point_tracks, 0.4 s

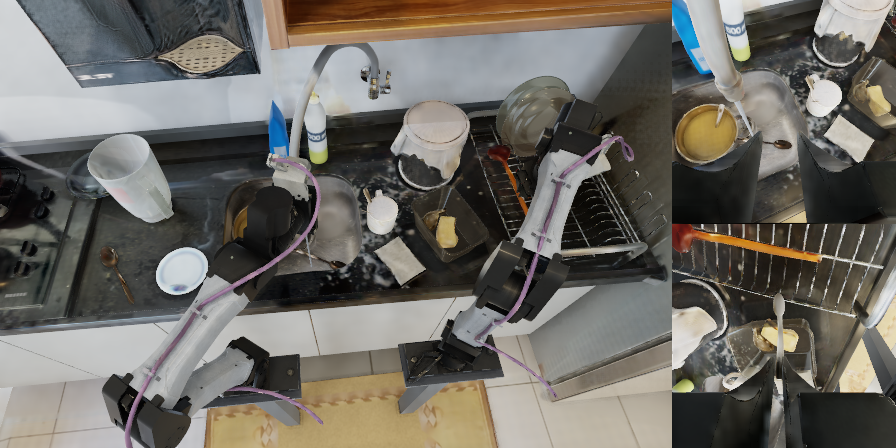R 414 -72 882, 31 17 93, 29 92 -27, 7. L -56 -44 829, 31 -60 73, 95 21 -24, 33. Camera 983, -2 -52 -85
0: (532.5, 175.4, 0.769)
1: (521.9, 185.6, 0.885)
2: (527.0, 196.6, 0.878)
10: (285.0, 239.1, 0.741)
11: (320.7, 205.0, 0.822)
12: (296.9, 200.0, 0.835)

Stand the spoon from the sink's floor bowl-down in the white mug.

0: (532.4, 175.4, 0.769)
1: (522.5, 187.0, 0.884)
2: (526.3, 195.1, 0.879)
10: (273.6, 252.1, 0.818)
11: (320.1, 242.6, 0.898)
12: (305.1, 226.2, 0.914)
